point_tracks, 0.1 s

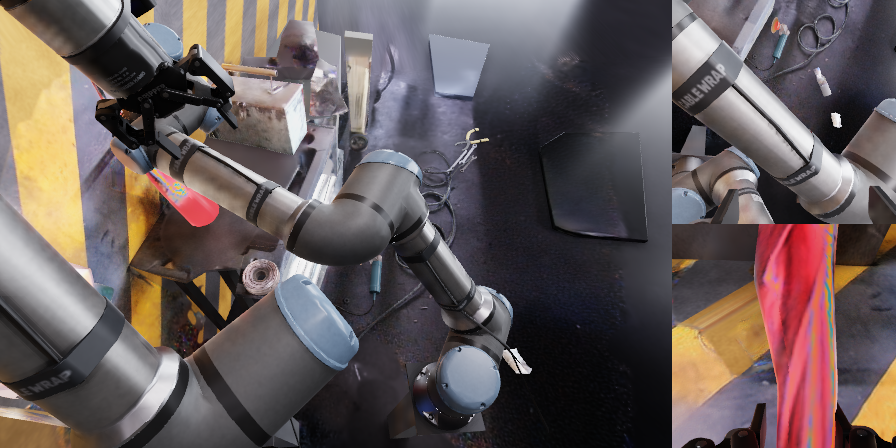R -501 -222 842, -62 31 72, -18 83 -52, 46. L -172 -112 469, 34 42 84, 90 -41 -16, 87. Camera 1850, -2 -57 -82
0: (137.6, 103.5, 0.756)
1: (133.6, 122.1, 0.859)
2: (120.1, 141.2, 0.825)
10: (133.1, 68.6, 0.369)
11: (241.5, 121.9, 0.461)
12: (174.1, 157.5, 0.478)

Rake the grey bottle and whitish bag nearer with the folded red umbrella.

0: (137.3, 103.5, 0.755)
1: (129.3, 127.7, 0.848)
2: (123.9, 135.3, 0.835)
10: (133.2, 68.6, 0.368)
11: (241.6, 121.8, 0.461)
12: (174.1, 157.4, 0.478)
